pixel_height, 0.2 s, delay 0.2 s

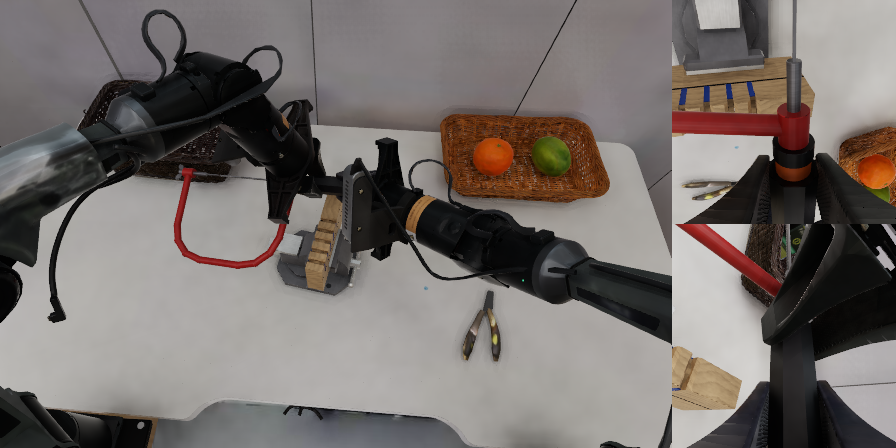R 14 486 343, -66 39 64, 0 -85 52, 24. L -31 487 351, 36 92 17, 17 -24 96, 24. Camera 699, 0 86 50, 100 0 0

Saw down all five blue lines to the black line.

R346187213500500500476 L314183212500500499525
